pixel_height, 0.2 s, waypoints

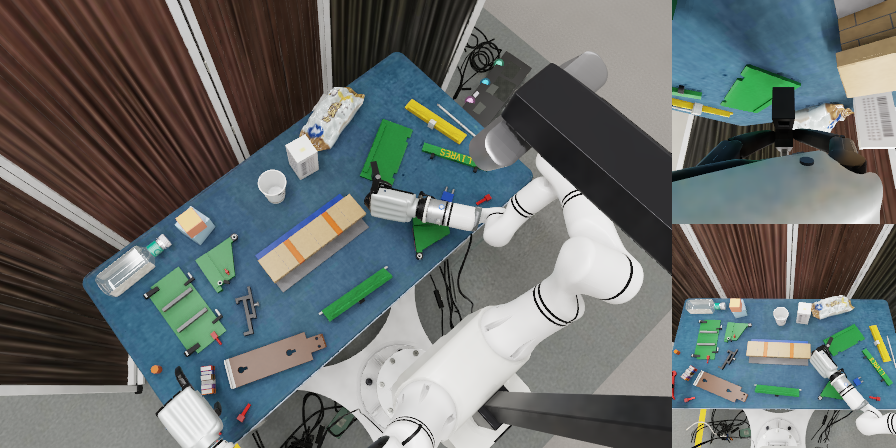R 113 1095 480, -14 63 76, -98 0 -19, 15, tips -10 80 127, -8 120 133, -15 88 81, -33 87 76, -52 92 73. L -289 1015 -4, -22 84 50, -62 -52 59, 103, tips -8 39 137, -9 158 146, 6 89 89, 23 90 84, 42 97 82. Camera 1201, 0 94 33, 100 0 0

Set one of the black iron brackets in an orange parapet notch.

R374192113500493500485t500499500i500501500
